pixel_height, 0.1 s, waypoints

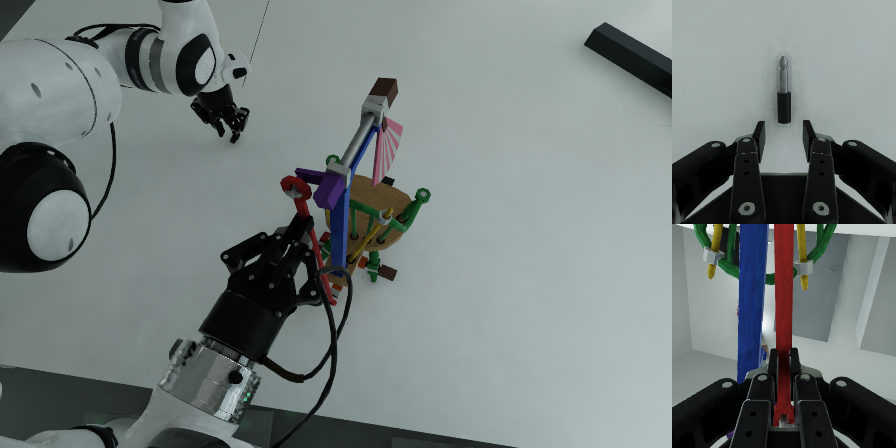R -38 401 200, 42 5 91, -90 12 41, 11. L -262 716 615, 0 100 -1, 96 0 -27, 39. Camera 756, 1 89 45, 100 -1 0

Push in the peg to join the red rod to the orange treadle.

R302225354499500499489 L232136023501499500499
